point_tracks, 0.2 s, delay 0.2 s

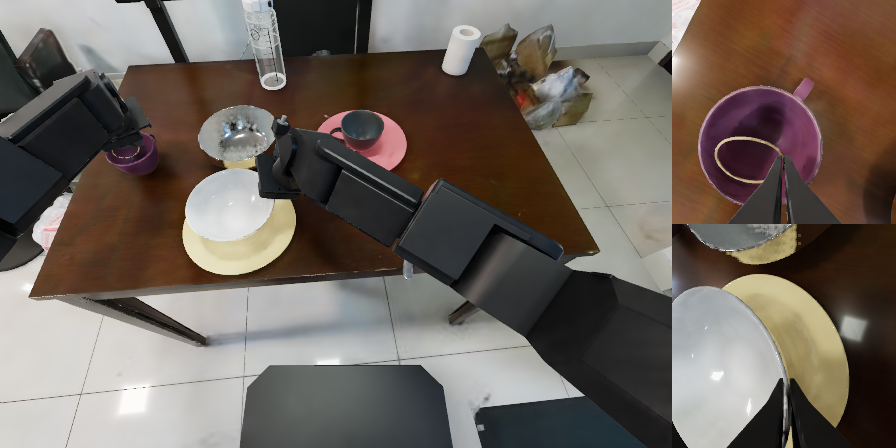R -127 -59 580, -51 29 81, 84 -3 54, 5. L -426 -173 635, -21 19 96, 82 -50 28, 2. Base. Camera 548, 0 -50 -87
0: (295.6, 165.8, 0.483)
1: (264.6, 193.4, 0.574)
2: (276.7, 193.8, 0.587)
10: (105.3, 111.3, 0.520)
11: (140.7, 140.3, 0.638)
12: (130.2, 144.7, 0.632)
base: (0.000, 0.000, 0.000)

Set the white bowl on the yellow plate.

0: (296.6, 168.4, 0.492)
1: (267.1, 194.9, 0.583)
2: (276.7, 195.1, 0.594)
10: (109.8, 117.1, 0.538)
11: (142.8, 144.6, 0.656)
12: (133.6, 148.6, 0.650)
